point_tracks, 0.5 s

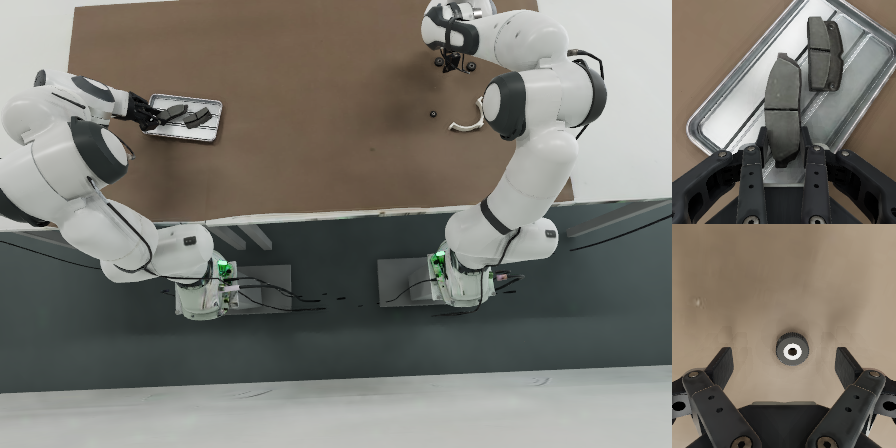R 344 -536 1297, 3 24 97, -27 -93 24, 87. L -553 -334 1247, 44 0 90, 51 83 -24, 35. Camera 1162, -1 -24 -97
0: (450.2, 34.6, 1.181)
1: (446.5, 74.1, 1.284)
2: (435.5, 46.8, 1.310)
10: (125.2, 107.9, 1.139)
11: (163.7, 124.4, 1.240)
12: (156.7, 111.2, 1.253)

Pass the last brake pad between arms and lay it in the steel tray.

0: (449.1, 35.6, 1.189)
1: (444.9, 74.8, 1.293)
2: (433.7, 47.5, 1.318)
10: (125.2, 109.4, 1.148)
11: (161.2, 120.0, 1.253)
12: (158.6, 115.1, 1.258)
